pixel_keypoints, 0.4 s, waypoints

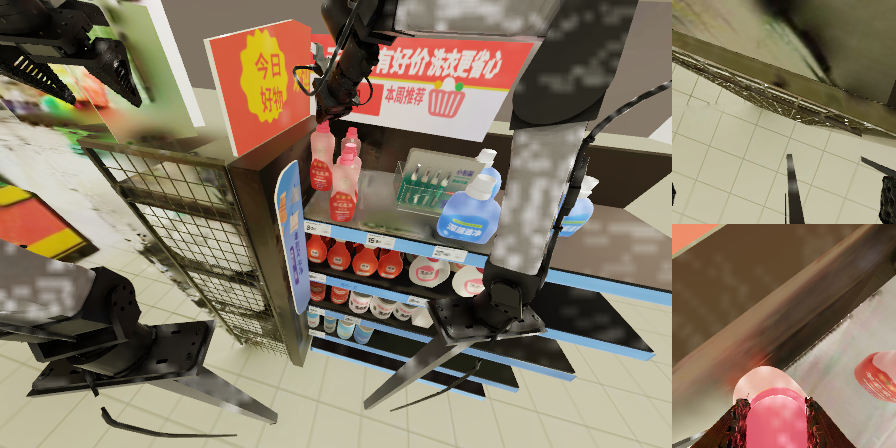R -33 -276 493, -44 19 87, 80 -36 49, 27. L -375 -204 299, -11 37 92, 99 -2 13, 94. Camera 367, 6 -76 -65

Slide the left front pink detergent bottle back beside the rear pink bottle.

R511313585484367570495364561 L146138499
